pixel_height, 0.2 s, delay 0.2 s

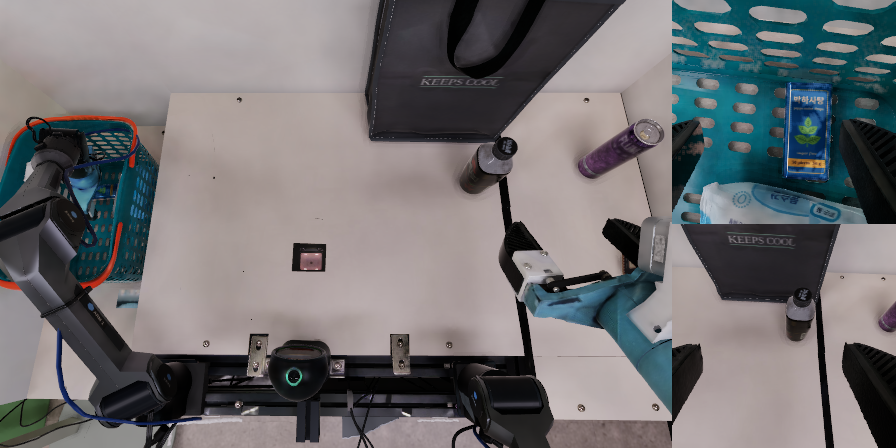R 254 371 93, -2 62 78, 100 -1 4, 94. L -612 805 302, -38 92 -8, -12 3 99, 90. Camera 863, -1 96 27, 100 1 0

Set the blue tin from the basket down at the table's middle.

L099197032500502501499
